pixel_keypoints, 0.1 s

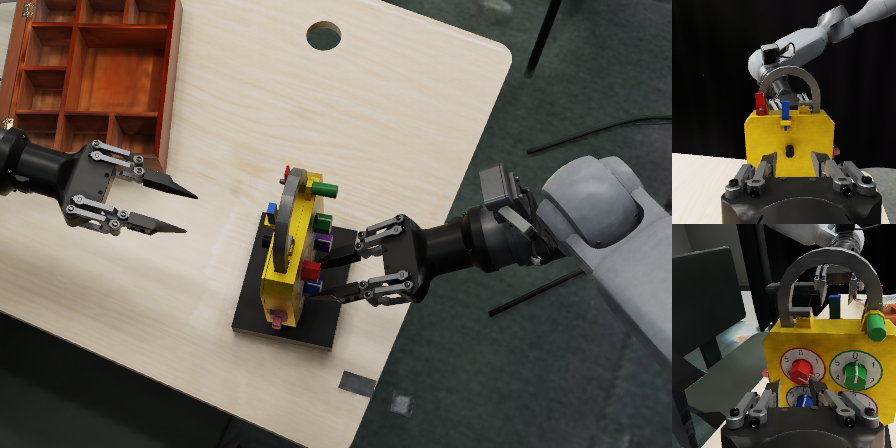R -19 61 941, -92 25 31, -8 -87 49, 33. L -163 -13 927, 95 29 9, -23 89 -40, 40. Camera 1015, 0 -39 -92

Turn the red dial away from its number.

R588541498484618497481546499 L235432500337522499356442501
